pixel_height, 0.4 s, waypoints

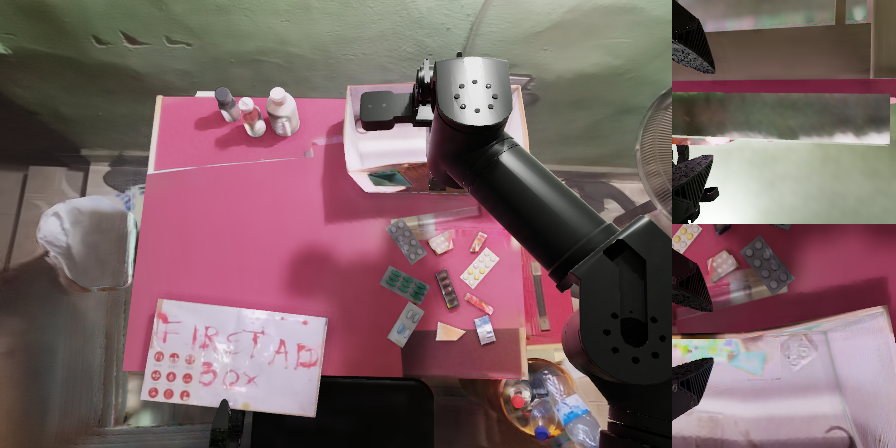R 165 774 272, 7 99 -11, 6 10 99, 44. L -191 854 -112, 7 0 100, 0 -100 0, 75. Camera 873, -1 98 22, 100 1 0

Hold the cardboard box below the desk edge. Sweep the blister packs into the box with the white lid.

R434172091500500500499 L233385020500500500499
